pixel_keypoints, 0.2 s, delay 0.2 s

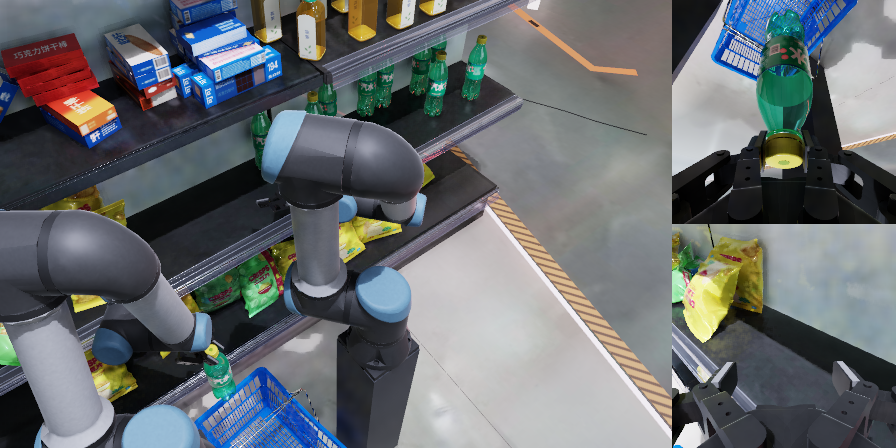R -185 -86 1415, -91 14 39, 16 -74 65, 85. L -290 305 1301, 59 61 52, 19 -73 65, 29. Camera 1801, 0 -66 -75

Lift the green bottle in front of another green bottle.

R498408534452423552474387547 L372678577403722553397732569
